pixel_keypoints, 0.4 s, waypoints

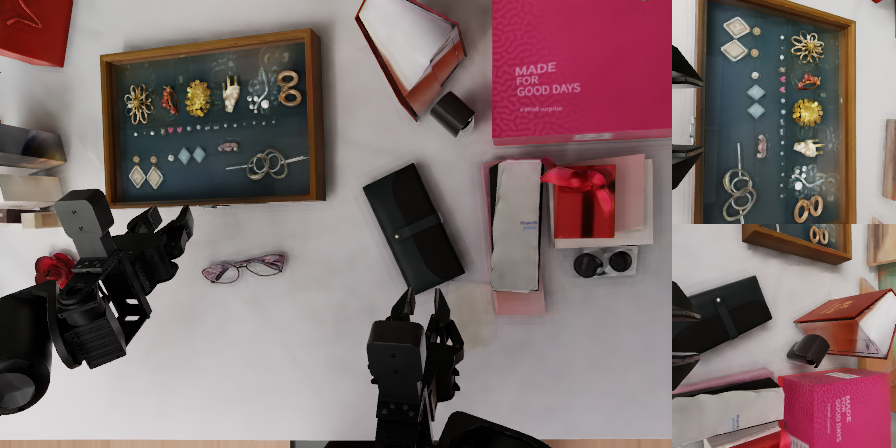R 104 93 708, 21 -65 73, 96 1 -27, 24. L -231 -10 844, 20 -57 80, 96 -4 -26, 43. Camera 876, -27 2 -96

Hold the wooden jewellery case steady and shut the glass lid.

R576748500567617501609619499 L282627482343527473300529476
